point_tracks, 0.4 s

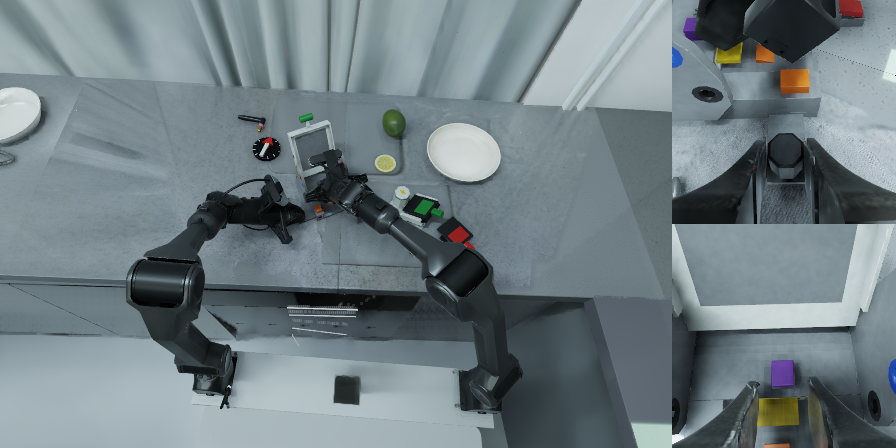R -21 -100 989, -27 -21 94, 92 -35 19, 25. L -93 -24 966, 69 3 72, 41 81 -42, 18. Camera 873, 1 -47 -88
0: (341.4, 190.7, 0.876)
1: (319.5, 187.3, 0.985)
2: (336.0, 181.3, 0.993)
10: (257.3, 212.0, 0.880)
11: (301.0, 220.6, 0.958)
12: (295.4, 208.3, 0.974)

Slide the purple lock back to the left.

0: (336.6, 190.5, 0.885)
1: (315.2, 186.9, 0.994)
2: (331.5, 180.9, 1.002)
10: (257.3, 212.0, 0.880)
11: (299.7, 217.7, 0.962)
12: (296.7, 211.2, 0.971)
